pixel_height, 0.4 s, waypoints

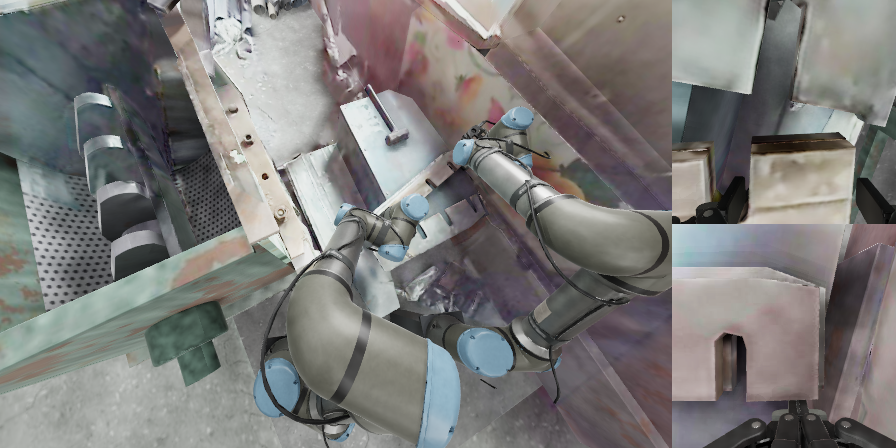R 606 861 505, 6 100 5, 76 -7 65, 1. L 217 896 238, -13 99 3, -76 -8 -65, 87. Camera 895, 6 96 27, 100 -6 0

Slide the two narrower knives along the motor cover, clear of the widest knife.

R461165033500499500499 L376228000500497500500
